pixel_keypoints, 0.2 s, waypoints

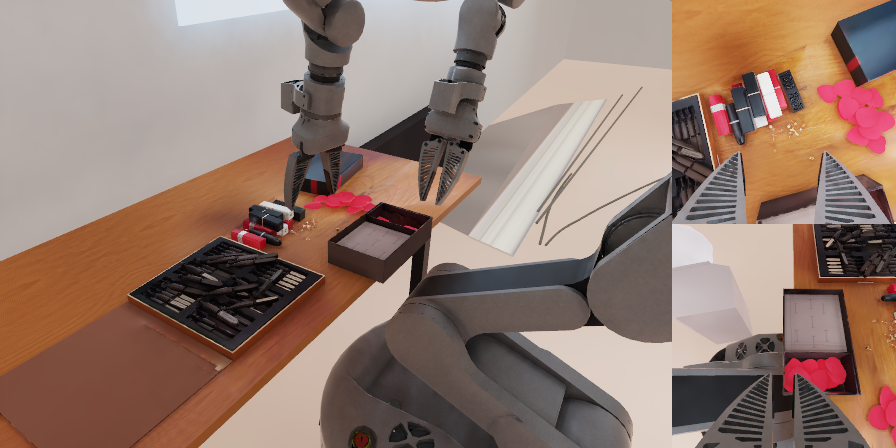R 184 -54 954, -24 96 15, -82 -28 49, 24. L -48 -57 967, -12 79 61, 75 -33 57, 94. Camera 516, 0 -87 -49

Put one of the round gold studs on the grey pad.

R612365500603462501585454498 L481376503497446503449472500
